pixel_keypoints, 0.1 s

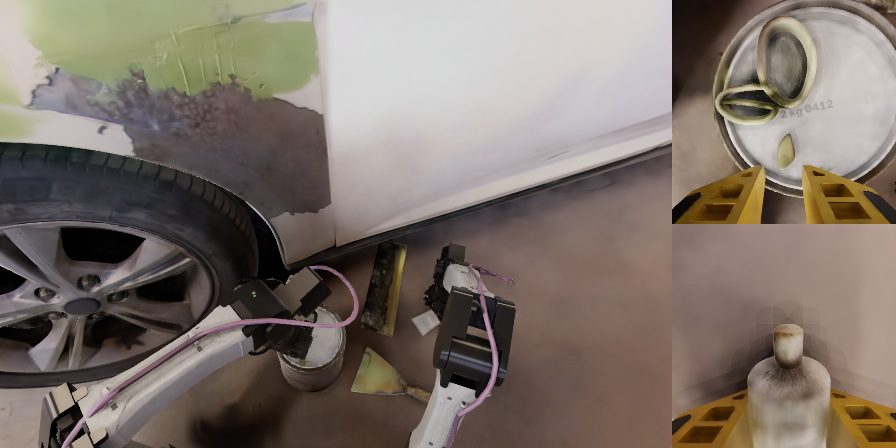R 287 245 933, 14 58 80, 46 68 -57, 36. L -89 234 692, 5 44 89, 94 27 -19, 23. Camera 872, 3 -65 -76

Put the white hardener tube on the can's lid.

R609598461598618461608638468 L423665437451678451434668452
